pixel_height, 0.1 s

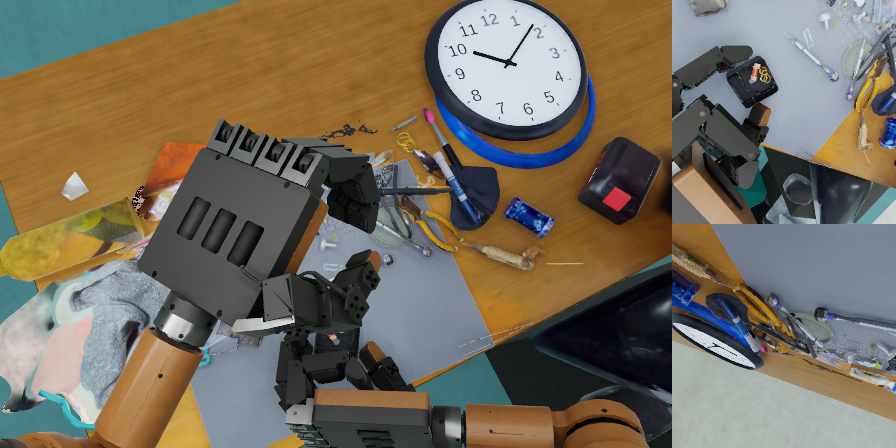R 82 733 68, 7 53 84, 94 25 -24, 65, tips -91 -72 150, -117 -139 148, -90 -157 152, -37 -91 43, -18 -109 36. L 78 509 153, 72 70 -4, -7 13 99, 33, tips -96 78 145, -91 108 145, -68 125 143, -37 90 42, -19 109 35. Camera 760, 9 95 30, 100 -10 0

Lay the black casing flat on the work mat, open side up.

R343346027500500500499t500500500r500500499l500500499 L364234252500500500499t500500500i500500500m500500499r500500500l500500500
